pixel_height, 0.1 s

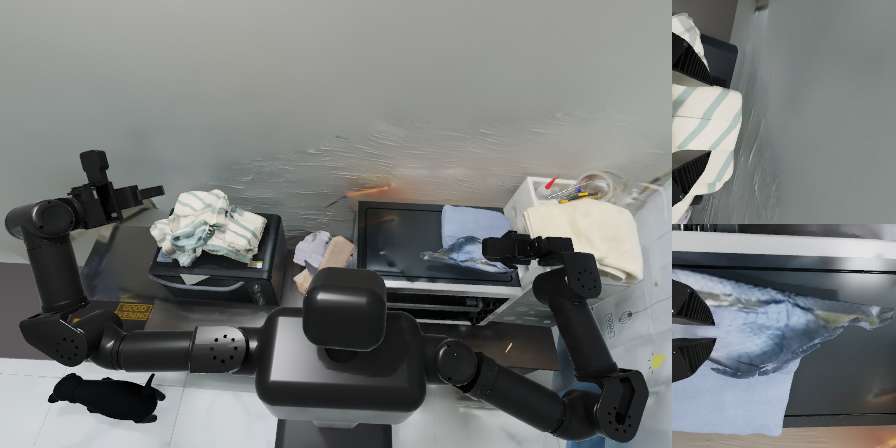R 468 948 492, -18 90 40, 3 -40 91, 10. L -511 852 625, 16 70 69, 96 -27 5, 54. Camera 1421, 2 85 52, 100 -2 0

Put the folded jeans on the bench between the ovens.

R493240514504498501490 L152192568500500500501
